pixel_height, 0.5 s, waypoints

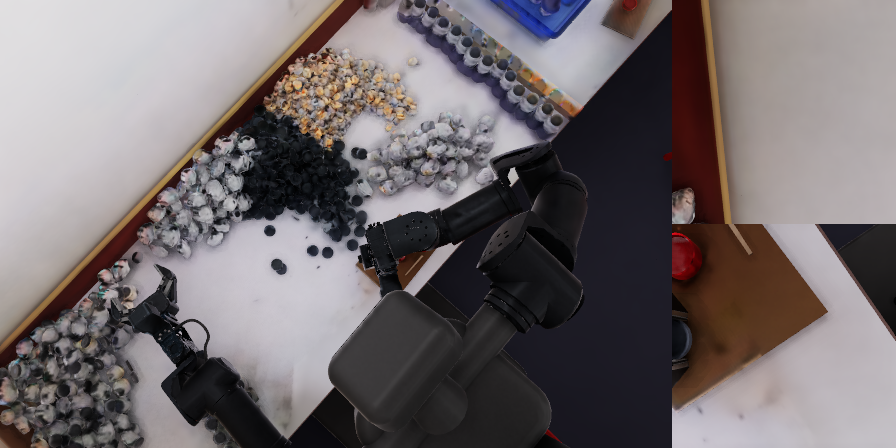R 93 1411 148, 0 100 1, -97 0 -25, 27. L -446 1265 89, -63 24 74, 77 3 64, 107. Camera 1433, 0 99 16, 100 0 0

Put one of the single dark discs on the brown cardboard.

R375259017500500500488
